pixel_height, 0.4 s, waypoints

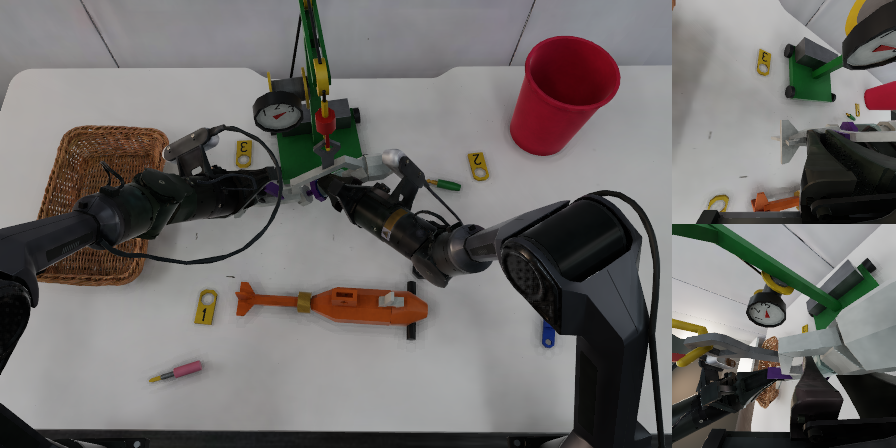R -16 731 413, -66 32 67, 50 86 8, 29. L -139 720 396, 38 78 49, 86 -50 13, 15. Camera 853, -1 90 43, 100 2 0

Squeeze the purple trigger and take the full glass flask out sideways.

R333185122500500500471 L245192151500500500499
